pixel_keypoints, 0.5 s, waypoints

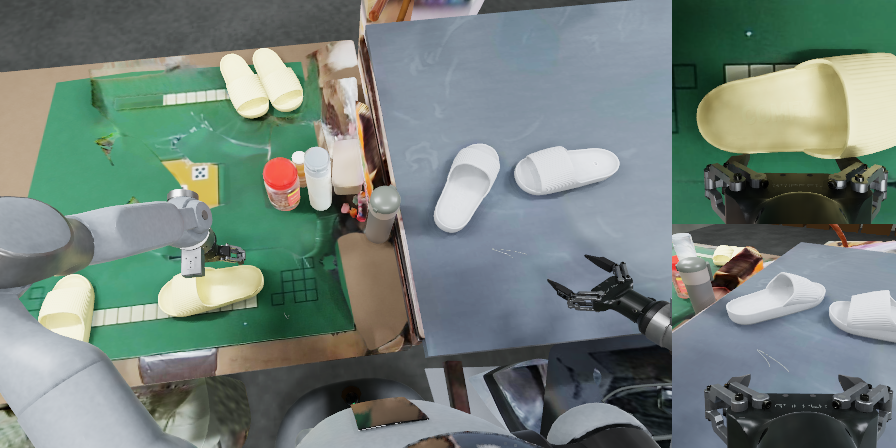R 486 91 875, -41 -41 82, 86 -47 20, 102. L -290 109 1052, 0 39 92, -99 10 -4, 102. Camera 1026, 0 -40 -92

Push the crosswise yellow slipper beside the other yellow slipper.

L375551494365573497413574491
